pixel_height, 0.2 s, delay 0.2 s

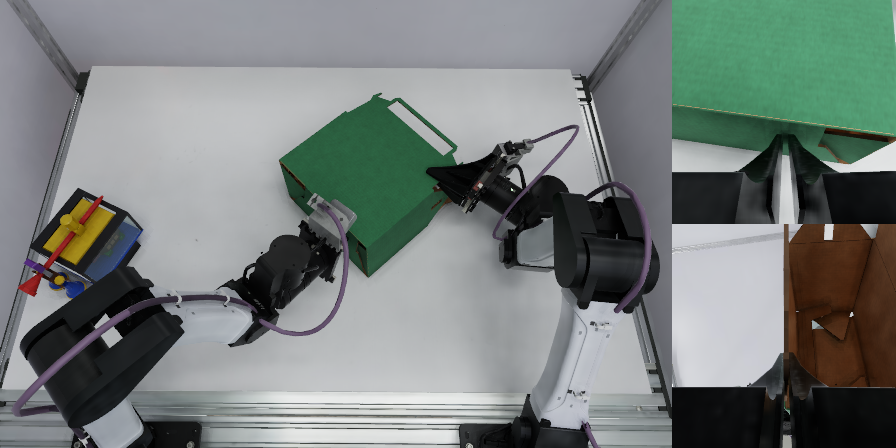R 182 743 442, -79 -2 62, -10 99 -9, 3. L 13 794 332, 60 33 73, 77 0 -64, 0. Camera 860, 0 91 42, 100 0 0

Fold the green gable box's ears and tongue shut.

R430179117499489500497 L346236069500501500500
